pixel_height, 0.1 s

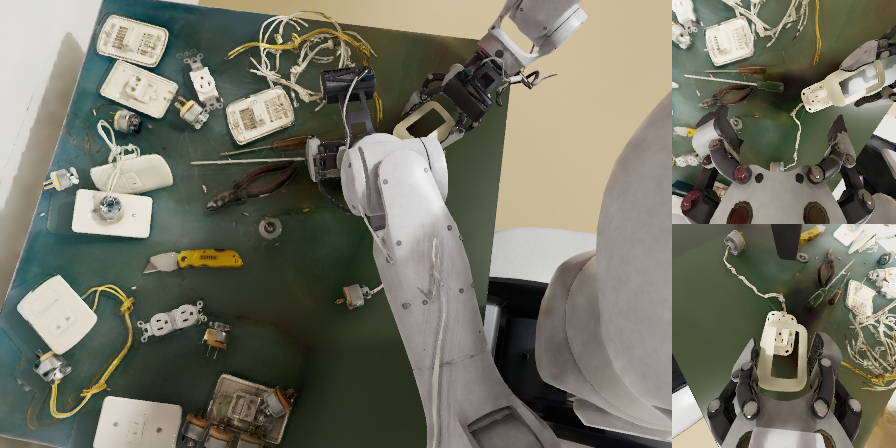R 137 880 385, -68 48 -56, -69 -17 70, 72. L 28 816 325, -14 87 47, 98 7 17, 121. Camera 944, 0 97 25, 100 0 0

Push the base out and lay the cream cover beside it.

R437118057501495500459 L352152152500492501500
